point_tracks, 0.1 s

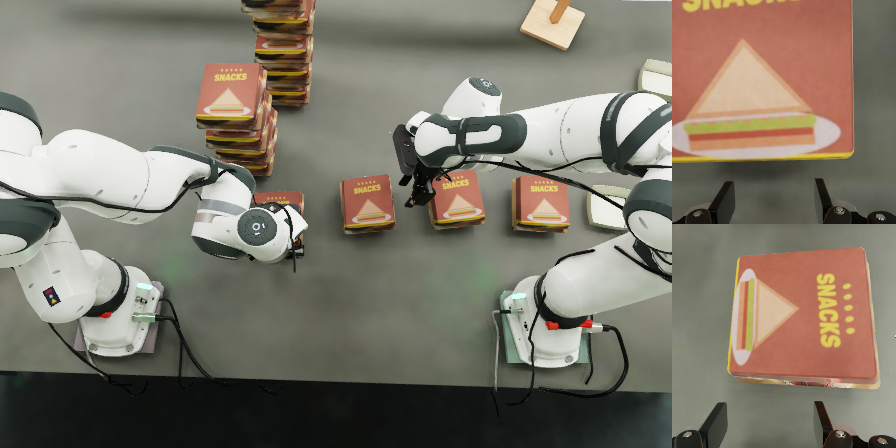R 174 -74 1204, -33 55 77, -13 -83 53, 64. L -144 80 1219, 1 20 98, 100 1 -1, 60. Camera 1242, 0 -33 -94
0: (429.1, 163.1, 1.111)
1: (409.8, 208.0, 1.181)
2: (402.7, 180.8, 1.227)
10: (272.5, 248.5, 1.102)
11: (294.9, 256.1, 1.219)
12: (263.0, 255.7, 1.220)

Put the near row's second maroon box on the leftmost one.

0: (429.0, 163.0, 1.111)
1: (409.8, 208.0, 1.181)
2: (402.7, 180.8, 1.227)
10: (263.7, 240.8, 1.047)
11: (289.7, 249.0, 1.162)
12: (256.7, 246.4, 1.167)
